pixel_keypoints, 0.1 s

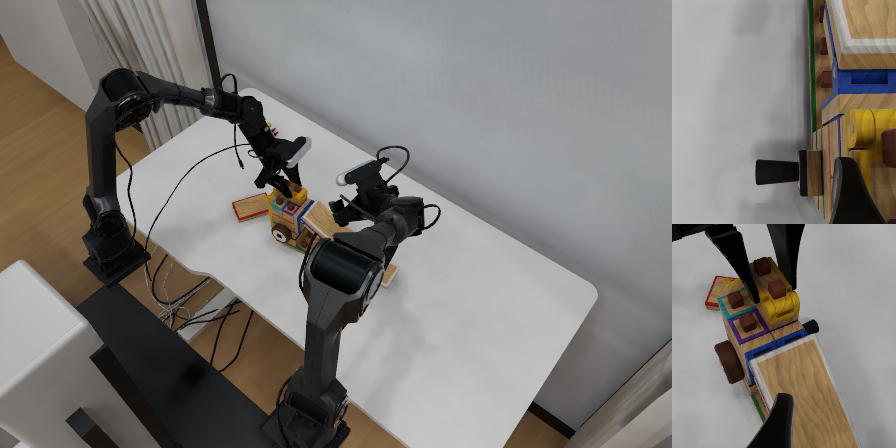R 30 -53 1198, -44 -18 88, 84 -42 33, 77. L -103 -83 1341, 43 73 52, -52 68 -52, 31. Camera 1182, 0 -61 -79

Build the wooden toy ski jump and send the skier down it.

R543475500494477499534447501 L430390503452455509456447497
